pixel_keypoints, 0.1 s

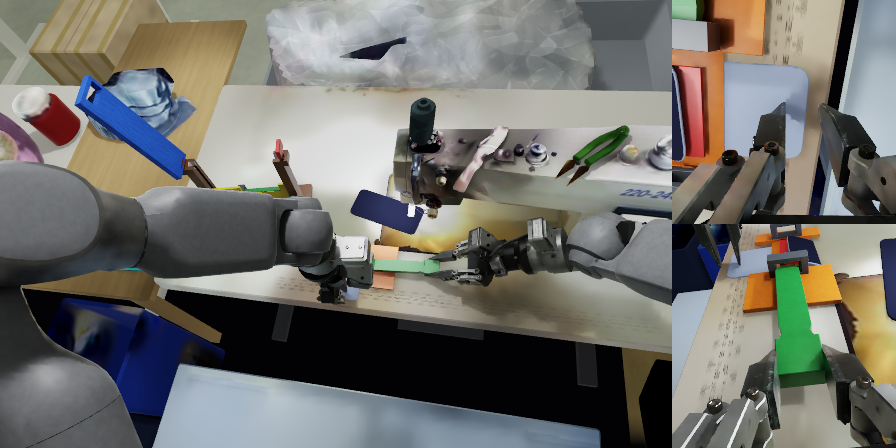R 188 86 886, -78 18 60, 13 -89 44, 30. L 15 143 894, 24 45 86, -10 90 -44, 23. Camera 870, -16 -44 -88

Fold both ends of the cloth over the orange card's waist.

R654553500594572508595558493 L493575502507624501509589503
